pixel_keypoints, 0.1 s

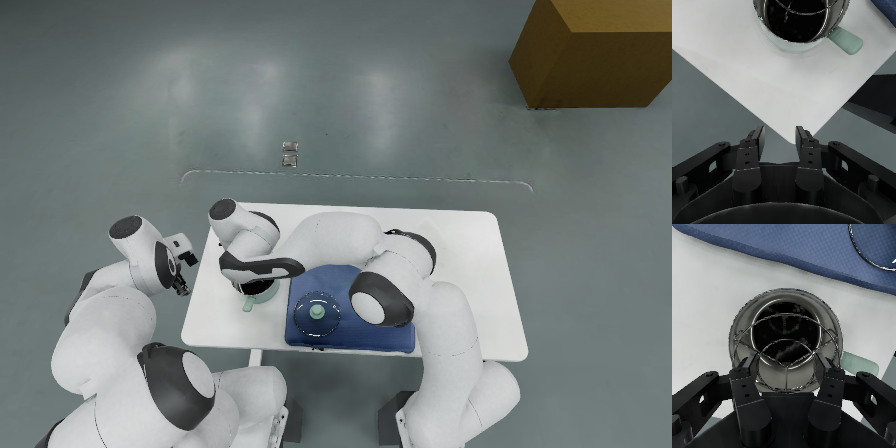R -277 138 1142, 1 54 84, 22 82 -52, 56. L -450 181 1036, 1 54 84, 62 66 -43, 34. Camera 1181, 0 -54 -84

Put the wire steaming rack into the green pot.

R409541515416559505417574523 L331566500352602500344582500
